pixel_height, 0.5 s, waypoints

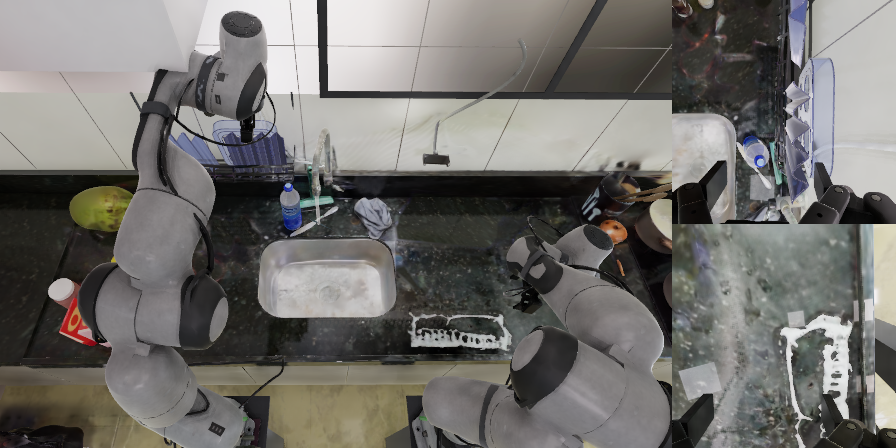R 527 1097 433, -12 99 2, -14 0 -99, 88. L -210 753 739, -16 96 25, -1 -25 97, 75. Camera 1257, 1 86 52, 100 -1 0

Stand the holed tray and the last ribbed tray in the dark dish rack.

R515293160500500500500 L249127505500500500501
